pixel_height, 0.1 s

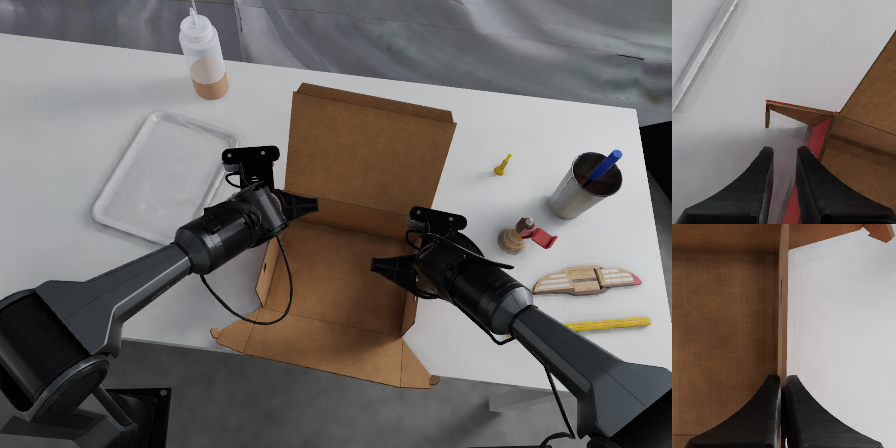R 166 754 251, 5 97 24, 98 0 -20, 3. L -80 734 362, -5 88 48, 99 0 11, 13. Camera 851, 4 91 41, 100 -5 0

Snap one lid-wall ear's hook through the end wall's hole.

R420279098500500500497 L262206119499499500499
